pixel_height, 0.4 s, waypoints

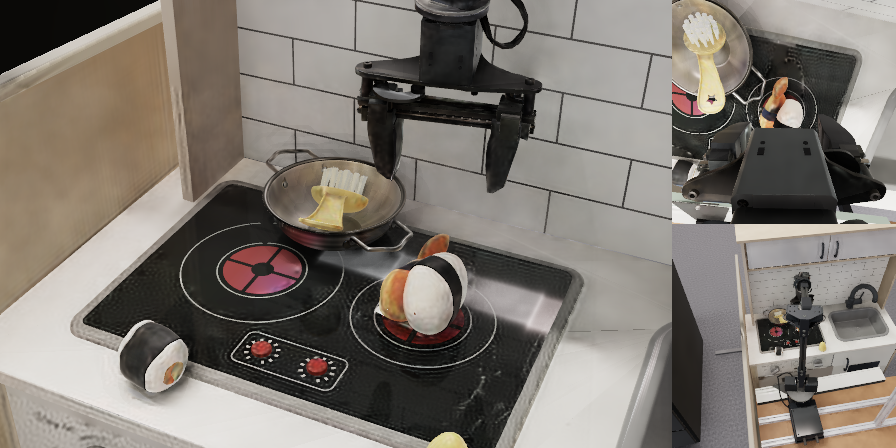R 61 295 496, 1 100 1, 97 -1 -25, 55. Camera 399, 0 57 82, 100 0 0

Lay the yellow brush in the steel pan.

R444157107499500501501
